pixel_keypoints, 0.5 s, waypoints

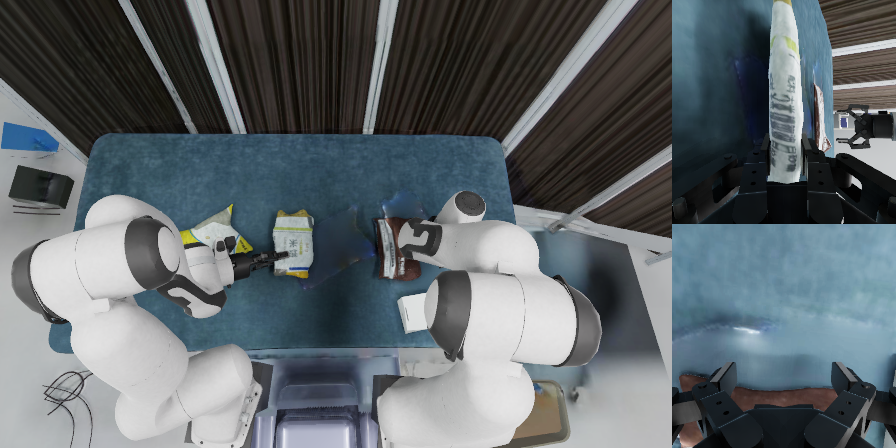R 294 73 1181, -2 37 93, 16 92 -36, 85. L -162 97 1158, 85 -17 49, 42 -34 -84, 24. Camera 1168, 2 -37 -93

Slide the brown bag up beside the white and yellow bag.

R607517507592511508601564505 L407562498450544485443554510
